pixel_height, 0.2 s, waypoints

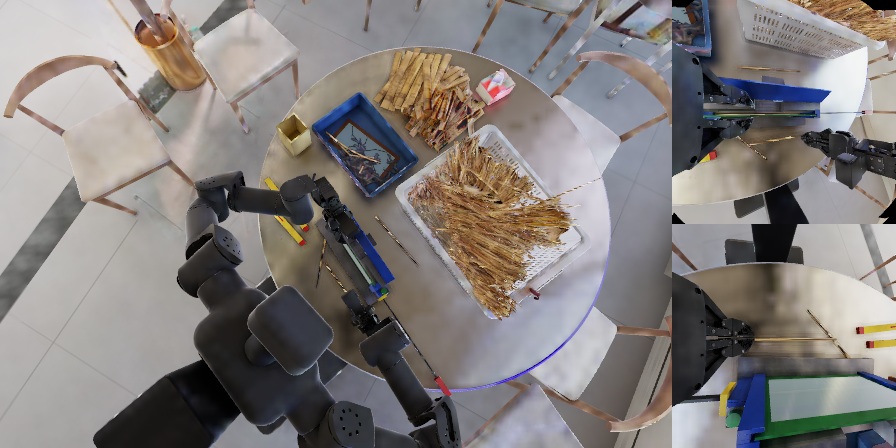R 75 1403 -16, -18 95 24, 81 0 59, 5. L 33 1278 218, 26 88 -39, -84 0 -54, 23. Camera 1450, 0 98 20, 100 0 0

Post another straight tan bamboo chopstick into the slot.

R358308047500500500495 L346237196499500500501
